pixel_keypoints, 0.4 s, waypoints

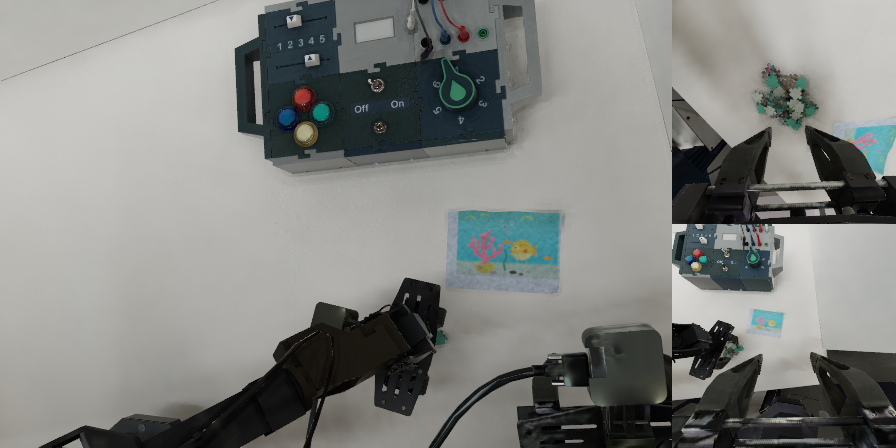R 232 123 561, 19 -44 88, 95 -13 -27, 68. L 112 157 810, 31 20 93, 27 -96 11, 49. Camera 859, -29 -7 -95

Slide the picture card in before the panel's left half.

R791860500 L567678488596638489582723489
